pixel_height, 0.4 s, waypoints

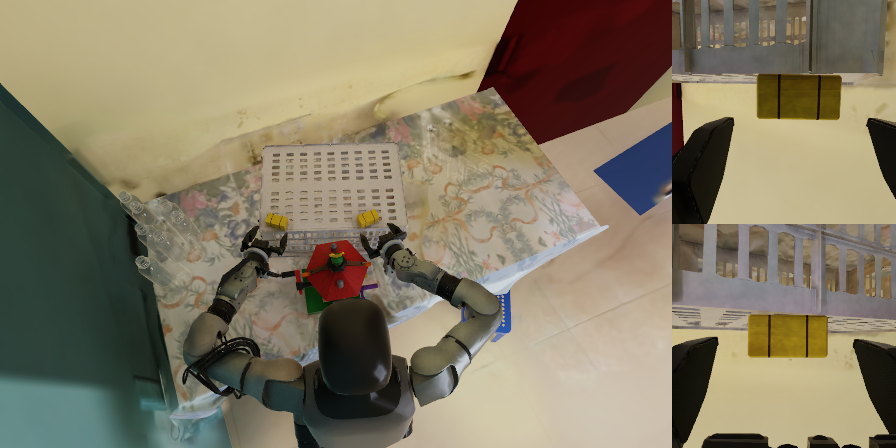R 112 969 442, -34 51 79, -92 -2 -39, 76. L -172 962 433, 23 40 88, -97 0 25, 76. Camera 1163, 0 90 43, 100 0 0

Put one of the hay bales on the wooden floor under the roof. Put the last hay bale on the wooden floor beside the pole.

R372222206504500502499 L273228196500499501499
